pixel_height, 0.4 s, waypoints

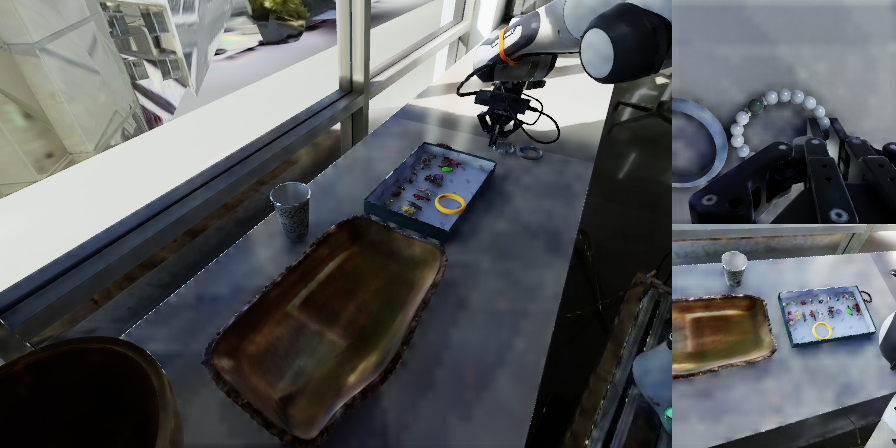R 465 561 1005, 0 100 0, -79 0 61, 11. Camera 574, -3 66 75, 100 4 0

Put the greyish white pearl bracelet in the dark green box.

R495139025500500499490
